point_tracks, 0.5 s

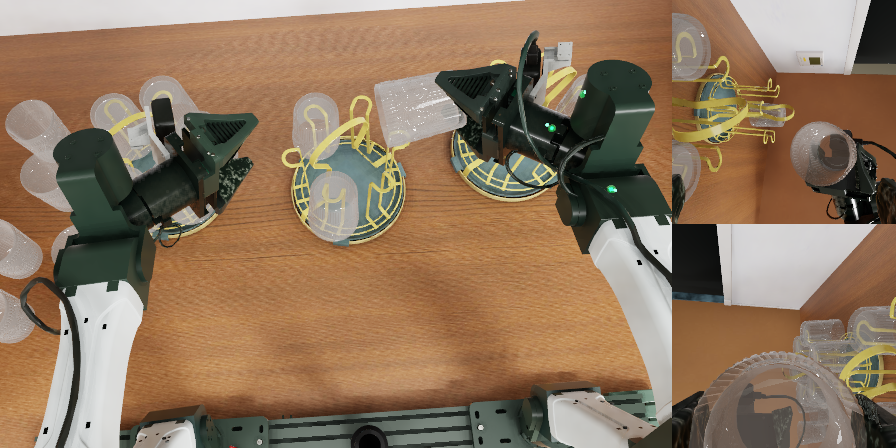R 134 -151 668, -80 -45 40, 27 34 90, 68. L -110 -96 680, 75 -52 41, 19 -42 -89, 93. Camera 903, -2 -34 -94
0: (544.6, 136.1, 0.619)
1: (445.7, 75.7, 0.628)
2: (452.1, 115.8, 0.707)
10: (158.2, 194.5, 0.631)
11: (247.6, 117.6, 0.631)
12: (243.0, 168.7, 0.730)

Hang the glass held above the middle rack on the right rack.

0: (584.1, 118.5, 0.604)
1: (476.9, 84.7, 0.646)
2: (488.7, 97.4, 0.687)
10: (108.0, 215.8, 0.622)
11: (213.3, 156.5, 0.641)
12: (187.3, 188.8, 0.736)
